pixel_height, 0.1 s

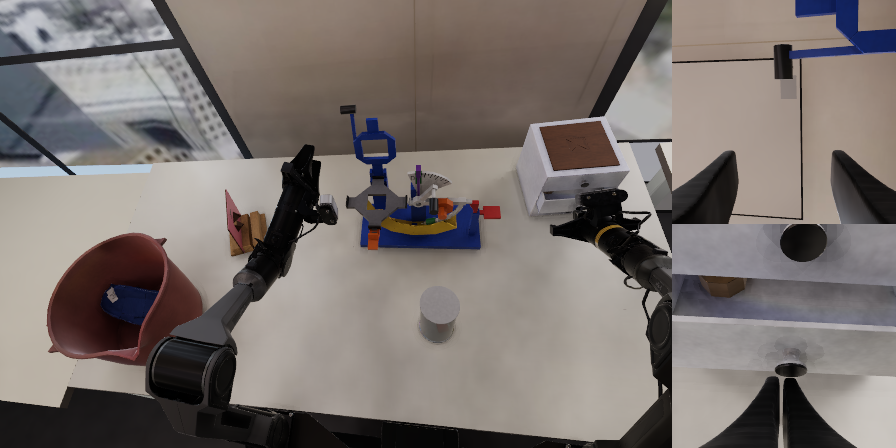R 407 813 461, 3 64 77, 100 -3 -1, 0. L -157 569 510, 34 -14 93, 0 99 15, 52. Camera 892, -16 84 52, 98 18 0

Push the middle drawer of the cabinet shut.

R581208088503501502500 L312159323500500500499
